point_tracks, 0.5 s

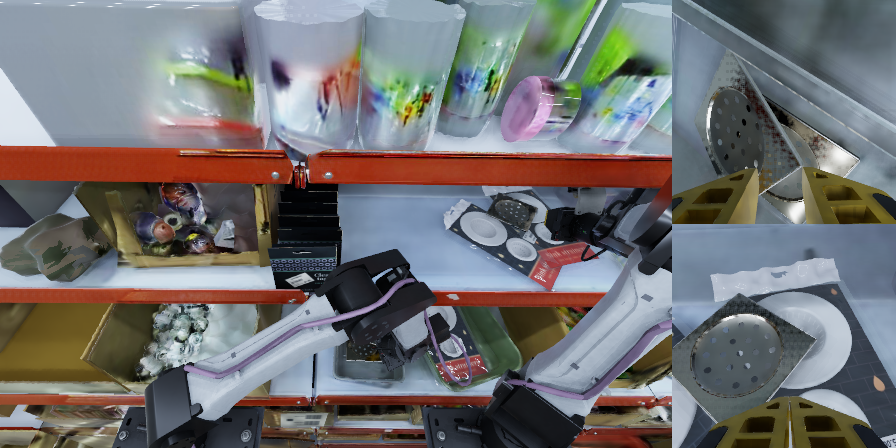R 487 -17 702, -5 -26 96, 100 -1 5, 0. L 124 313 828, -14 29 95, 35 91 -22, 22. Camera 874, 2 -70 -72
0: (598.9, 231.3, 0.586)
1: (548.5, 216.2, 0.701)
2: (557.1, 216.2, 0.702)
10: (397.6, 345.9, 0.714)
11: (385.8, 350.0, 0.823)
12: (379.7, 334.2, 0.832)

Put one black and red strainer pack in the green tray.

0: (617.1, 231.2, 0.584)
1: (566.5, 216.0, 0.700)
2: (575.4, 216.4, 0.700)
10: (399.0, 355.7, 0.680)
11: (383.2, 361.5, 0.786)
12: (376.9, 344.1, 0.796)
